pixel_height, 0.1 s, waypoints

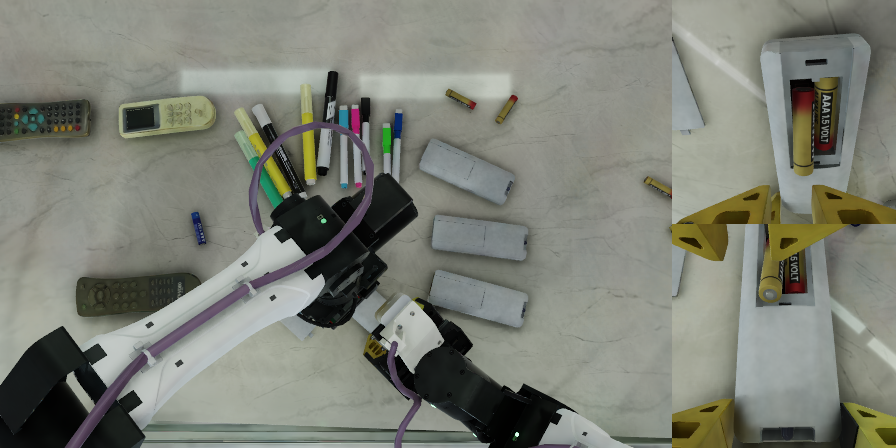R 57 833 34, -54 66 52, 69 -1 72, 44. L 0 793 68, 12 98 -13, 71 1 70, 17. Camera 847, -1 98 20, 100 1 0

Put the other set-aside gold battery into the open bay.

R391327014500501500491 L352284075515538484499
